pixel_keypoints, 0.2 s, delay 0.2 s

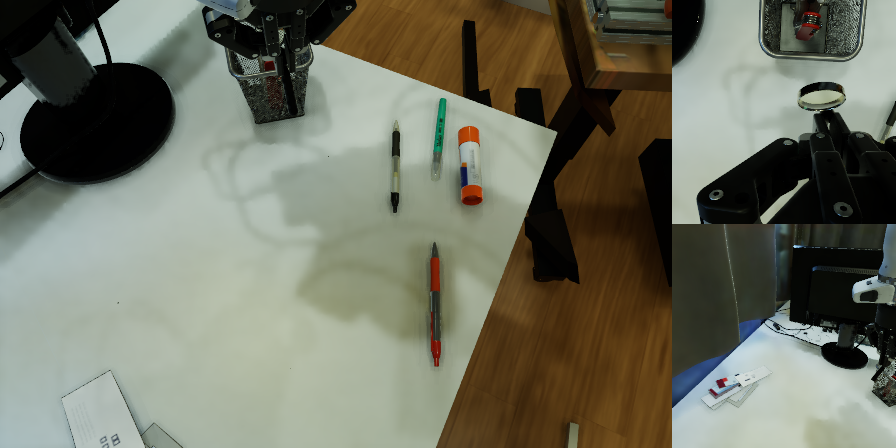R -52 -165 495, -6 25 97, 96 -25 13, 9. Camera 544, 0 -46 -89

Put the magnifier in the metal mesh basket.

R432124492428223501447218498
